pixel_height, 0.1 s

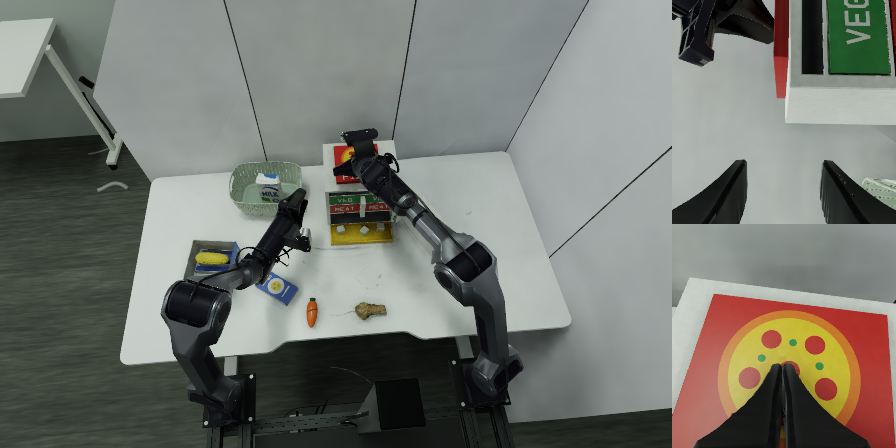R 39 812 638, -17 66 73, 97 -1 23, 0. L -104 833 532, 45 0 89, -1 100 0, 41. Camera 1038, -2 88 48, 100 2 0

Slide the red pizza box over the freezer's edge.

R371154247500500501500 L302199205500500500499
